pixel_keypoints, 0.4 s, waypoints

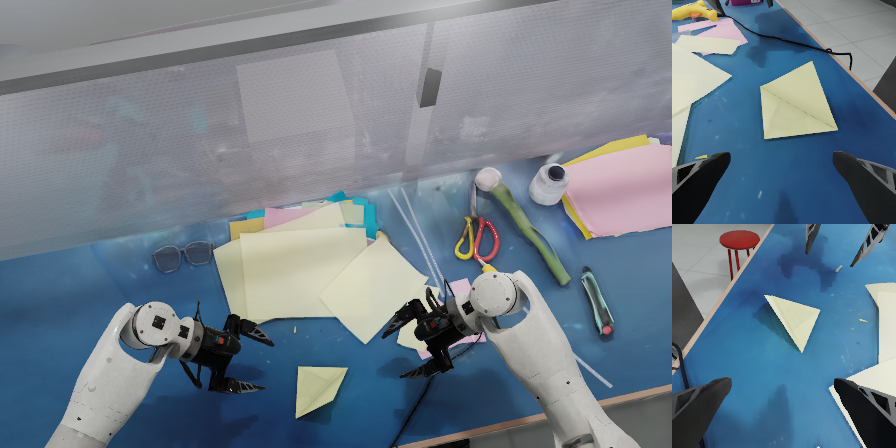R 123 260 1106, -70 55 46, -39 -83 40, 82. L -148 281 1115, 74 42 52, -18 87 -45, 82. Camera 1200, -2 -46 -89

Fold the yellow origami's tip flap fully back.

R560619530545710522510656516 L377680501422746501434671501
